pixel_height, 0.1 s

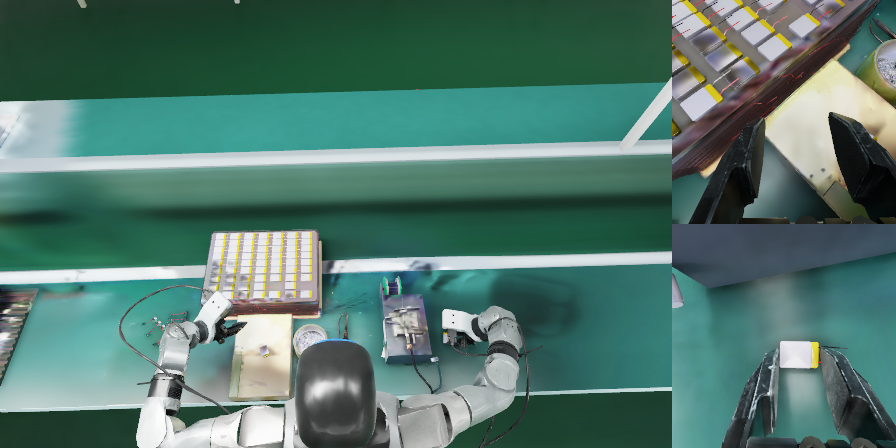R 281 1050 352, -49 87 7, 17 1 99, 28. L -260 951 369, 53 67 52, 73 -5 -68, 43. Camera 1066, -1 83 56, 100 2 0

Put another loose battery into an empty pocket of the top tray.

R446322069499518507489 L253340098504544500501
